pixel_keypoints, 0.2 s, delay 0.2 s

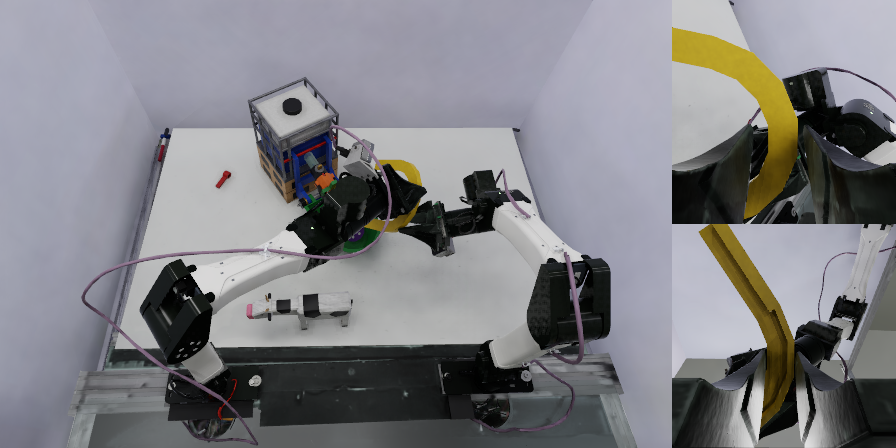R 141 2 853, -97 17 18, 7 89 -46, 23. L 152 -68 822, 69 -55 47, 52 -7 -85, 42. Camera 981, 2 -52 -86

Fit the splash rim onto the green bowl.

R625486500566495494567508506 L537499498586446493564452500
